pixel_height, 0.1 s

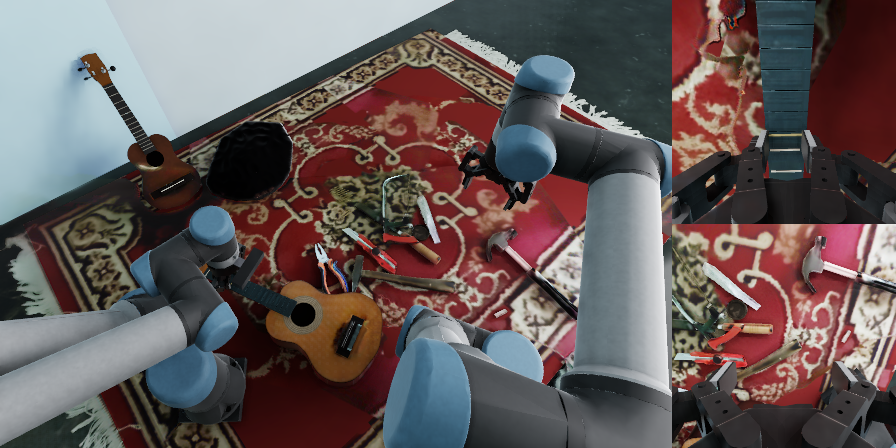R 309 650 474, 1 100 -4, 77 -3 -64, 85. L -283 872 386, -14 99 6, -42 0 -91, 29. Camera 968, -2 85 53, 100 2 0

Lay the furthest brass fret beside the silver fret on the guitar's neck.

L234270110500502500515
